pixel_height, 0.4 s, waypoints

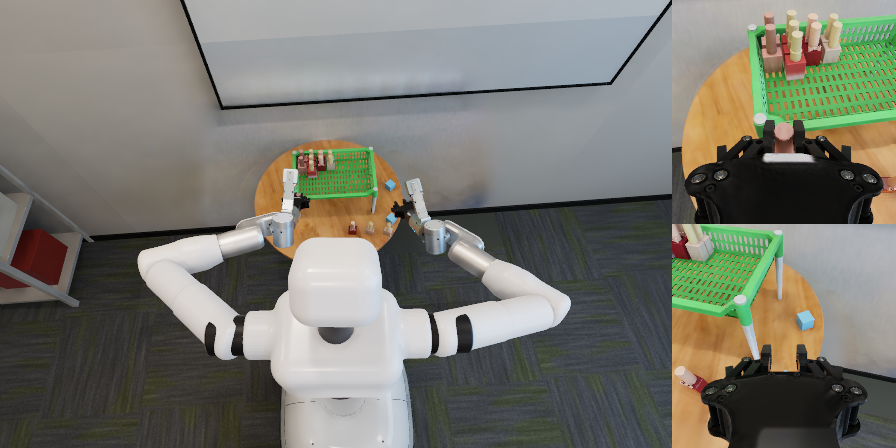R 199 1155 703, -24 56 79, 96 0 29, 23. L -147 1105 707, 8 57 82, 100 0 -9, 15. Camera 1340, -2 88 48, 100 2 0

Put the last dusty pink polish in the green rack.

R401204185500500500501 L299177239502516500485
